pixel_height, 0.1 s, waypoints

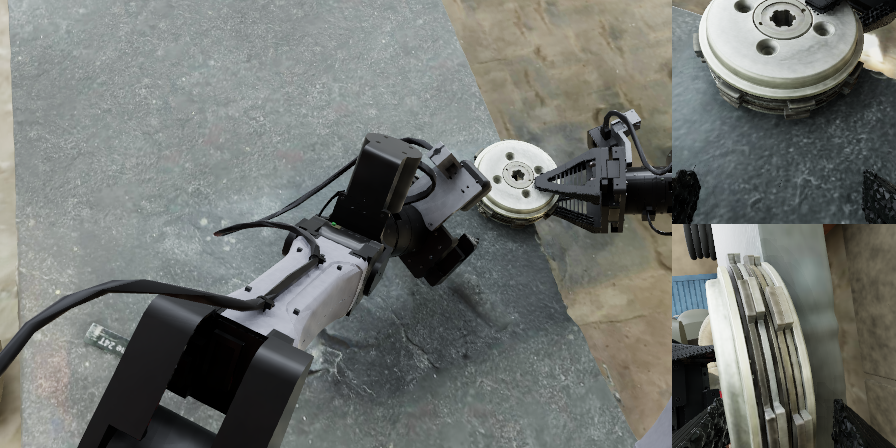R 265 689 361, -93 34 15, 33 94 -9, 52. L 135 672 316, 65 64 40, 55 -4 -83, 82. Camera 700, 0 91 42, 100 0 0

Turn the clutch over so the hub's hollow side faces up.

R551179035503501502482 L429216078506505496499
